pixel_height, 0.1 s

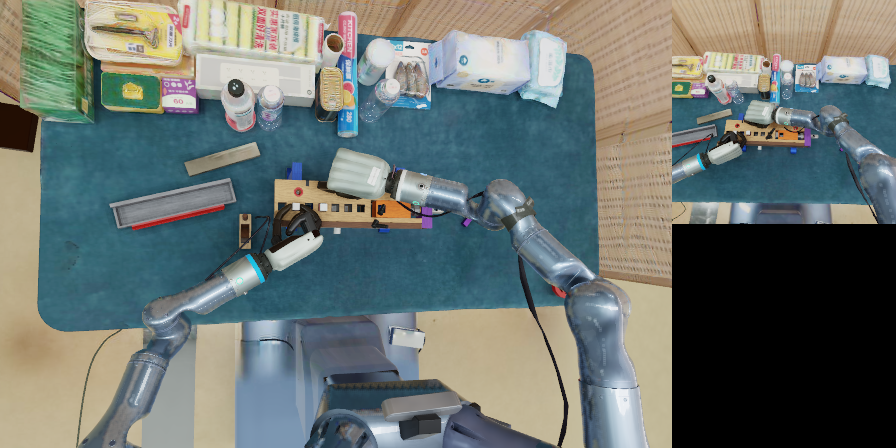R 157 792 98, -23 90 -37, -96 -14 25, 0, tips -12 101 103, -34 106 135, -40 78 98, -55 78 85, -68 79 71. L 76 784 69, 1 48 88, 100 3 -2, 16, tips -7 99 113, 12 113 144, 17 79 86, 33 80 75, 51 81 70. Camera 948, 20 98 4, 98 -20 0

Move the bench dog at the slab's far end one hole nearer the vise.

R338194144500499496500t500500500i500499500 L296205164500500500508t500500500i500500500l500500500
